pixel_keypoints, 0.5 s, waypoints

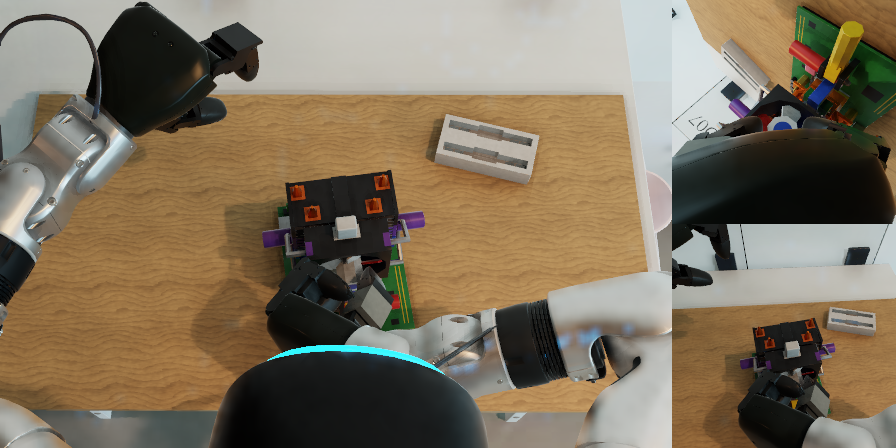R 14 55 791, 36 -50 79, -75 35 56, 31, tips -31 64 136, -30 102 127, -56 40 57. L -90 -117 734, 43 -3 90, 65 -69 -33, 27, tips 2 65 132, 5 100 134, 43 42 57. Camera 859, -1 -38 -92

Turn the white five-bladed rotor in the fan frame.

R463704500539567496492596501t500501500i500499500m500500500 L307270500414262499377330502t500501500i500499500
